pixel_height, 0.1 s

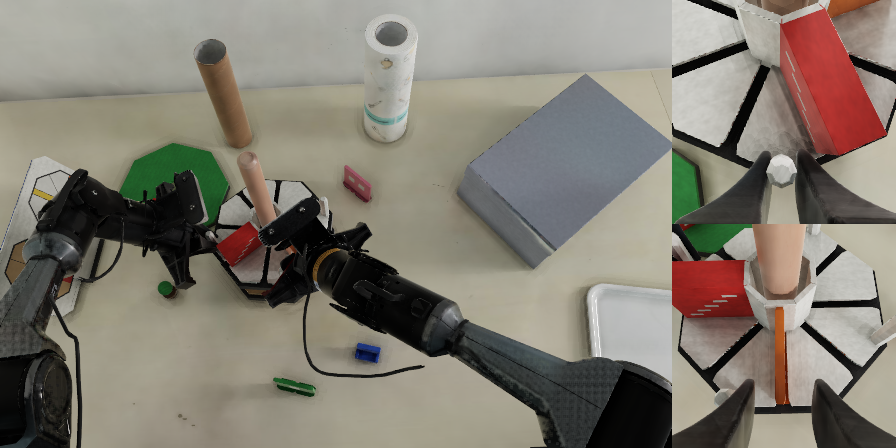R -58 702 249, -36 82 45, 79 1 61, 32. L -208 744 286, 48 86 14, 31 -2 -95, 13. Camera 865, -1 92 39, 100 2 0

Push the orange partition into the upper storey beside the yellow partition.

R312255175519491508501 L213253120501472500487
